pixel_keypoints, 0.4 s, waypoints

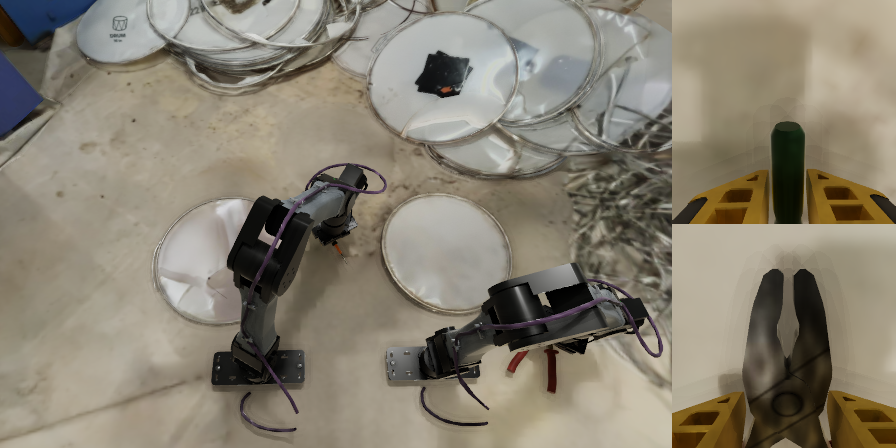R 477 252 938, 2 39 92, 88 42 -20, 38. L -14 30 1042, -7 37 93, 87 -43 24, 15. Camera 966, 1 -46 -89

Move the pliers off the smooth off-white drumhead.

R734655507705660504714667512 L500496509500518506493523510
